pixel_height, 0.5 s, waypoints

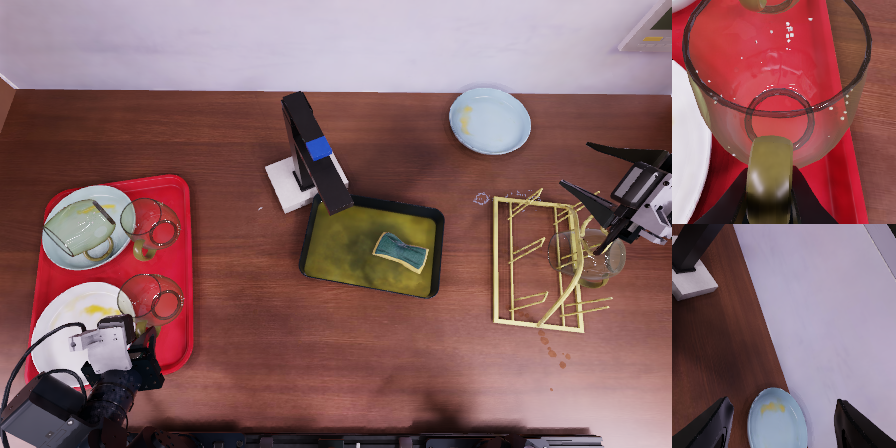R 308 390 225, -63 32 70, 34 -71 62, 47. L -329 642 43, -6 65 75, 99 -4 12, 17. Camera 707, 0 93 36, 100 0 0

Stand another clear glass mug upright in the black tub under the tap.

R508166313516479496499 L132313154512514509483
